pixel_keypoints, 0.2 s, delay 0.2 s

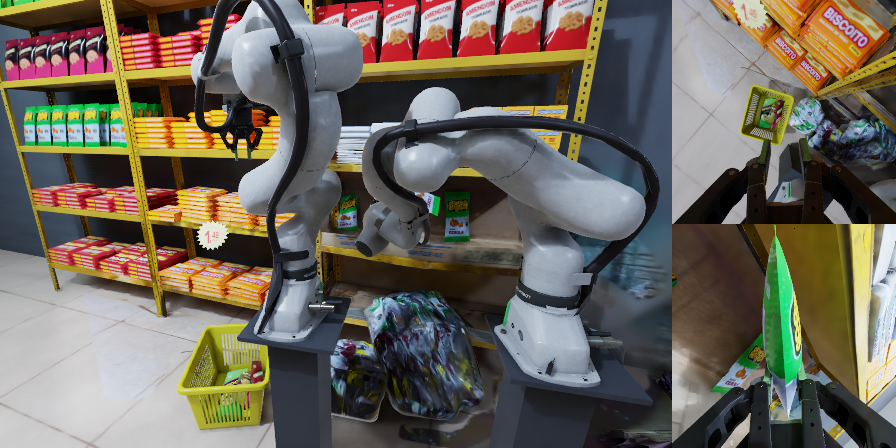R 303 -85 1201, 63 -49 61, 23 -63 -74, 29. L -314 -229 1051, -10 83 55, 91 -16 39, 38. Camera 1032, -1 -96 -29

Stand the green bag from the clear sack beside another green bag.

R559484542572467538577459545 L405345500414398498400400502
